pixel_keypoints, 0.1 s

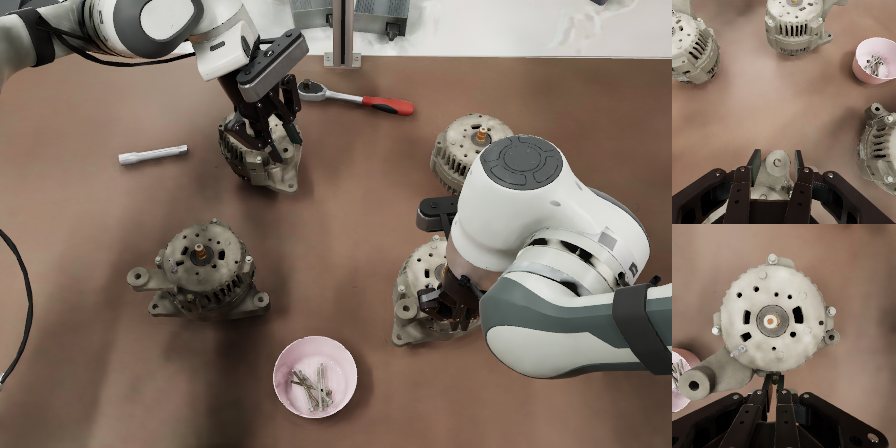R 168 131 840, 1 54 84, 99 -9 5, 9. L -79 -120 962, 39 70 60, -60 68 -42, 42. Camera 911, 0 -54 -84

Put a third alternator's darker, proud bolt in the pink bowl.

R638583500615645500630643500 L412282487435401487462358490
